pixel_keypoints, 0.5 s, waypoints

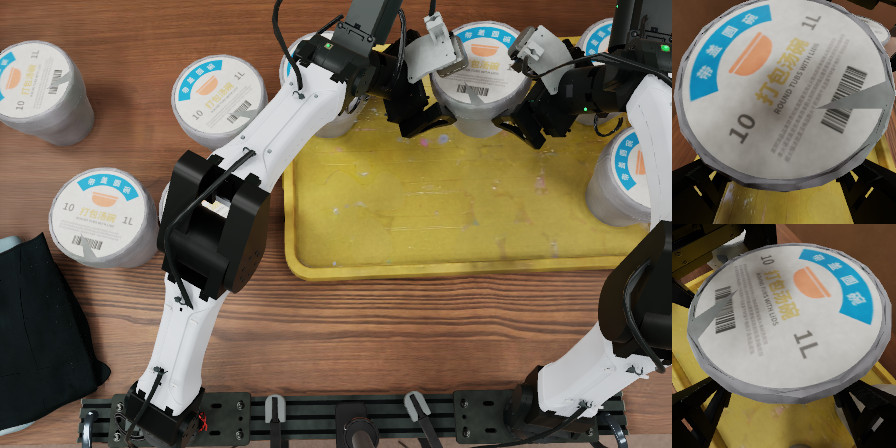R 257 -178 808, -47 -12 88, 59 -78 21, 94. L 152 -193 843, 79 6 61, 19 92 -34, 94. Camera 897, -1 -30 -95

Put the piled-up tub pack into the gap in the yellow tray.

R746327565657383550693301559 L567296530634373522620275519
